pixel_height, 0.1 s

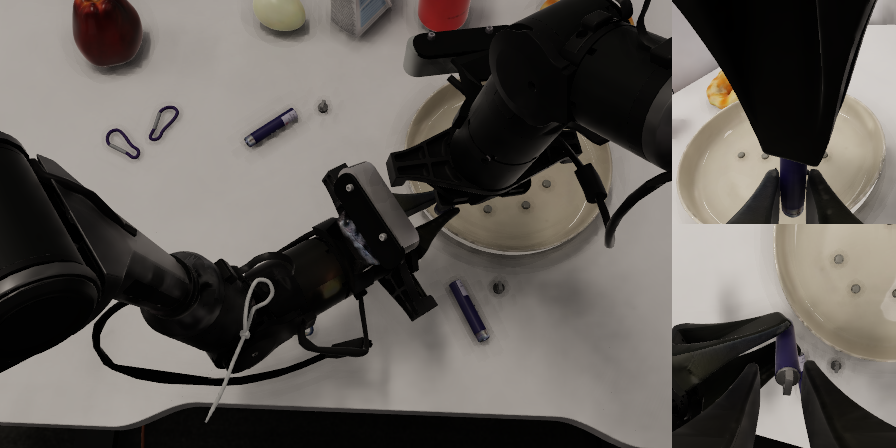R 88 574 288, -15 98 10, 97 13 20, 21. L 76 623 295, 78 29 56, 53 20 -83, 12. Camera 715, -2 91 41, 100 2 0

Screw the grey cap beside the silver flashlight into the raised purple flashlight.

R460188144501498500501 L433211086498500502488
